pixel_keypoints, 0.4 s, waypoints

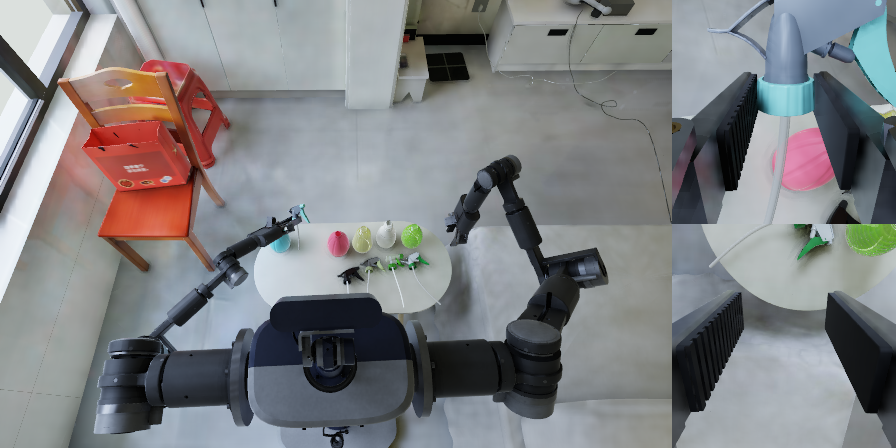R 388 43 1306, -1 48 88, -10 -87 48, 44. L -152 -14 1434, 58 -36 73, 79 4 -61, 30. Camera 1497, -1 -46 -89

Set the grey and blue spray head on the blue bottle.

R626493500618534498613504502 L427514497453486488446481478
